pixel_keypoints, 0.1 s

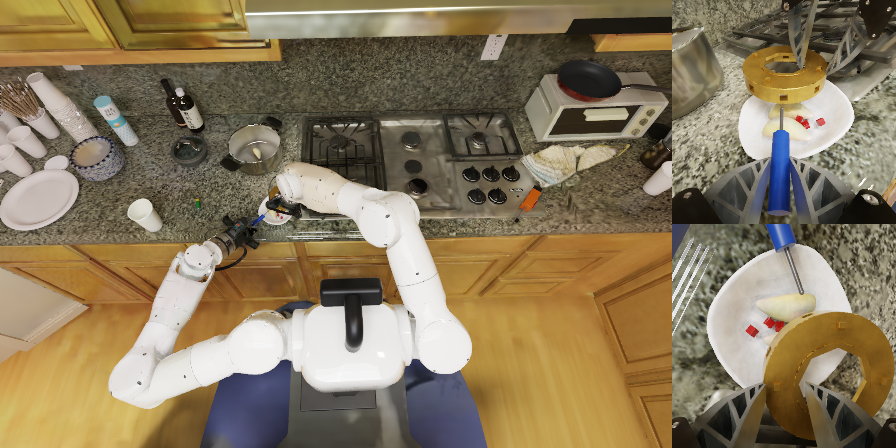R -167 -72 1235, -23 16 96, -45 -89 4, 28. L -275 -8 1215, 44 -42 79, 76 65 -9, 13. Camera 1092, -2 -49 -87

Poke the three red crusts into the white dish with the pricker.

R460454484457471486455463485 L391526484416505487411500486
